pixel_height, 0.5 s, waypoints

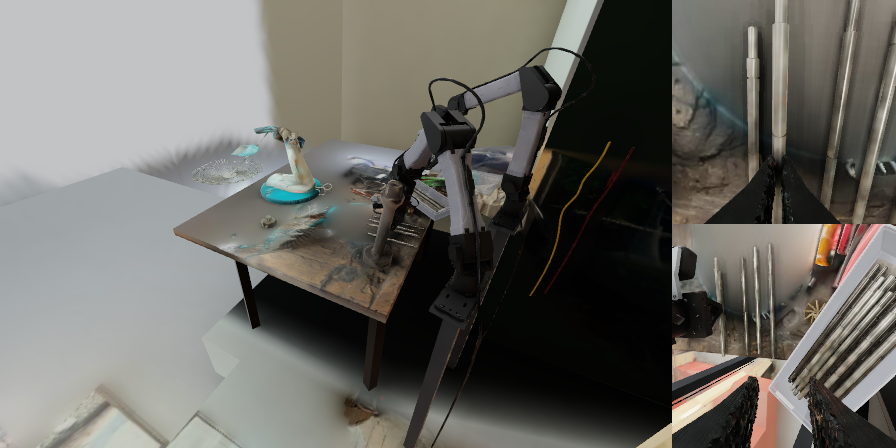R 361 426 1058, -42 89 -16, 46 36 81, 33. L 212 601 894, -17 99 2, 44 6 90, 7. Camera 645, 0 55 84, 100 0 0

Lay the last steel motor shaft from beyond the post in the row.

R427167218500498505501 L393229036505502499493
